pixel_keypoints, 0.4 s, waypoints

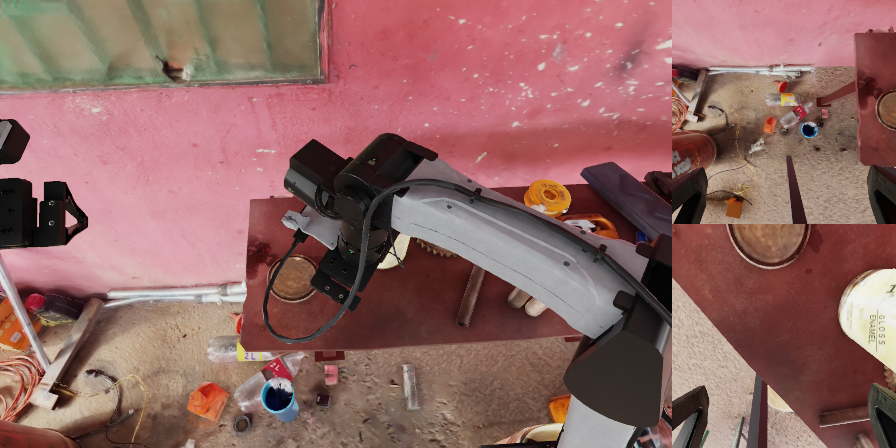R 29 67 594, -3 44 90, 51 -76 40, 98. L -353 -1 467, -2 10 100, 100 -6 3, 98. Camera 693, 0 -55 -83

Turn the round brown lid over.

R475519748474616691483530702
